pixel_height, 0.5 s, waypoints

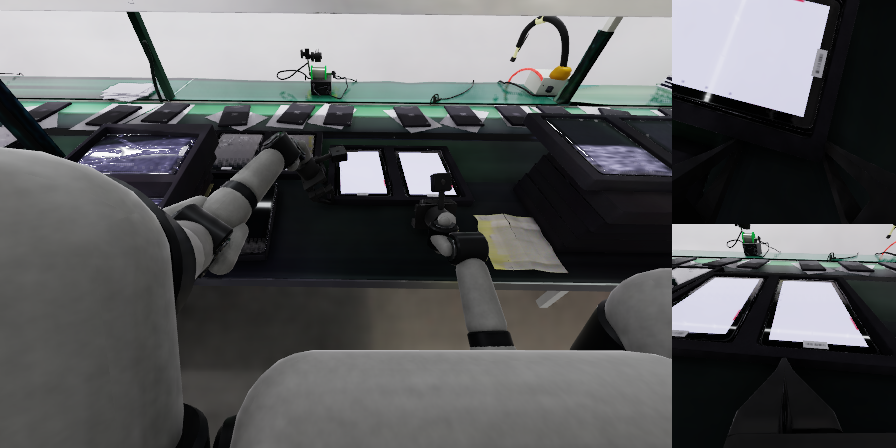R 244 476 535, -8 36 93, 100 -1 9, 0. L -22 479 592, 48 86 16, 24 4 -97, 90. Base. Camera 500, 0 72 69, 100 -1 0

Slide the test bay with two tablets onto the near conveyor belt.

R422201031502500500500 L328191022500500500499 B525500500
